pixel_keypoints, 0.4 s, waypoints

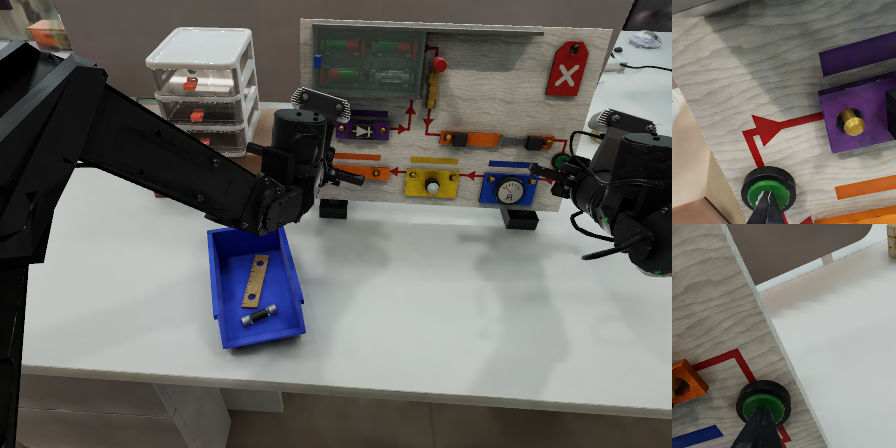R 352 -87 640, 8 -44 89, 95 29 6, 0. L -37 -116 659, 7 -45 89, 96 29 7, 0. Camera 483, 1 -74 -67

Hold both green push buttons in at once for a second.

R774468439717410447749426450 L463450438493410446465397447
